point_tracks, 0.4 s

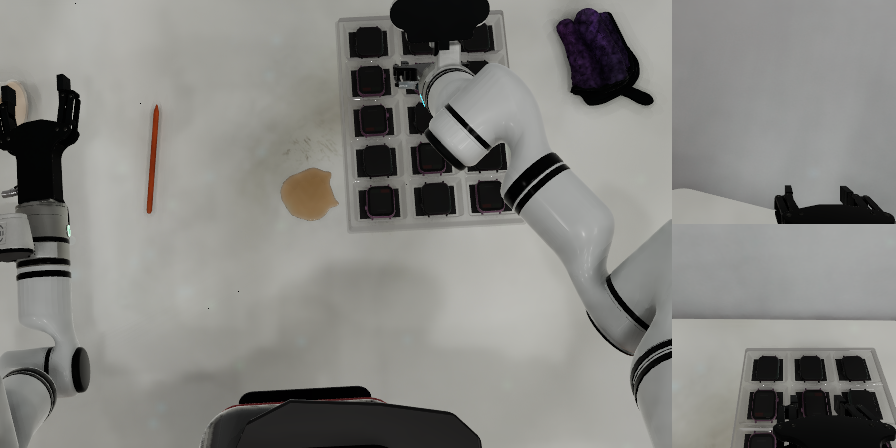R 114 -197 1040, -3 -32 95, 100 -6 1, 46. L -348 -152 952, -13 -96 24, 97 -17 -15, 62. Camera 1033, 0 -23 -97
0: (440.2, 82.9, 0.926)
1: (400.4, 69.8, 1.040)
2: (451.9, 66.9, 1.040)
10: (40.3, 191.5, 0.923)
11: (68.7, 86.4, 0.946)
12: (3.8, 99.9, 0.959)

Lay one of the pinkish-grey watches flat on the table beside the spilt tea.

0: (441.1, 84.7, 0.943)
1: (402.0, 71.7, 1.056)
2: (451.8, 69.0, 1.057)
